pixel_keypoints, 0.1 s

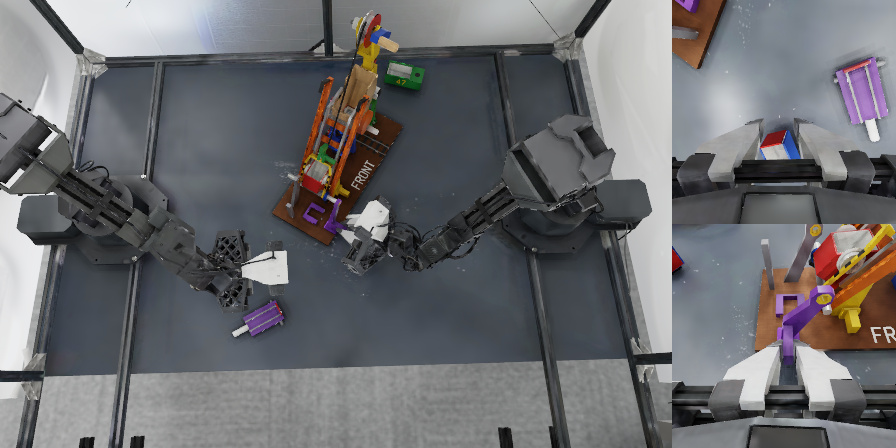R 17 11 975, -74 -26 62, 51 -81 27, 10. L -187 92 916, 13 8 99, 8 99 -9, 32. Camera 968, -1 -30 -95

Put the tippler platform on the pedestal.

R553532500505513502510502499 L376602484407610486402566483
